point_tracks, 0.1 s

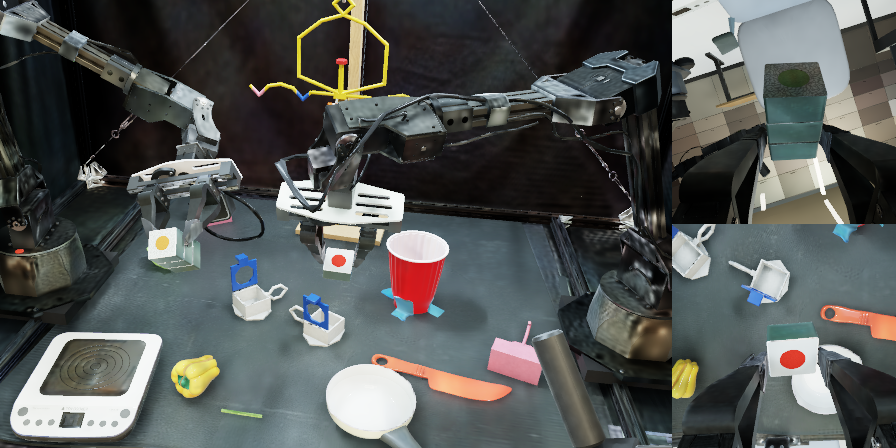R 4 45 824, -1 63 78, 99 12 -9, 36. L -207 18 791, -1 82 -57, 97 -14 -22, 36. Camera 618, 4 -88 -47
0: (339.8, 197.5, 0.731)
1: (317.6, 255.8, 0.826)
2: (360.1, 261.0, 0.821)
10: (185.2, 164.8, 0.859)
11: (191.7, 235.5, 0.785)
12: (151.0, 241.5, 0.797)

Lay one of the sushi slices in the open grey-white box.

0: (334.3, 194.3, 0.778)
1: (330.1, 256.4, 0.866)
2: (344.2, 258.8, 0.863)
10: (162.5, 162.6, 0.850)
11: (153.7, 236.5, 0.781)
12: (139.6, 238.8, 0.786)
